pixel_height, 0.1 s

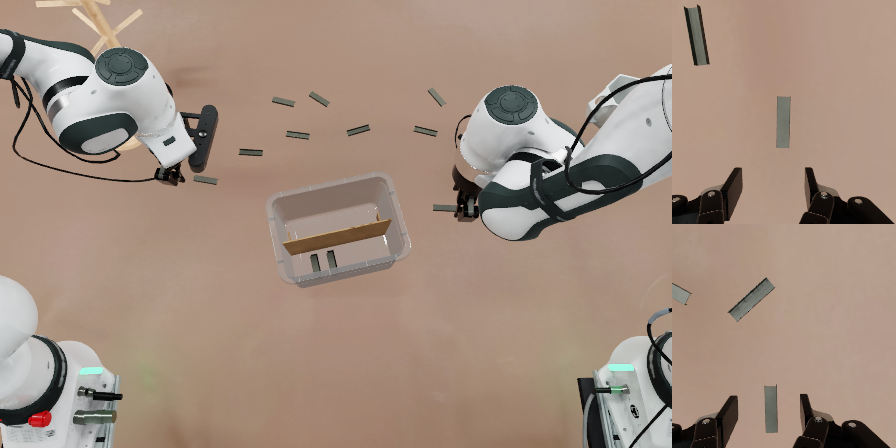R 231 992 428, -1 100 0, -6 0 -100, 56. L -329 994 511, -3 100 4, -17 4 -98, 56. Camera 1037, -1 93 36, 100 1 0

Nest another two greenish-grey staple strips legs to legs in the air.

R458202039500501500501 L188172032495503497499
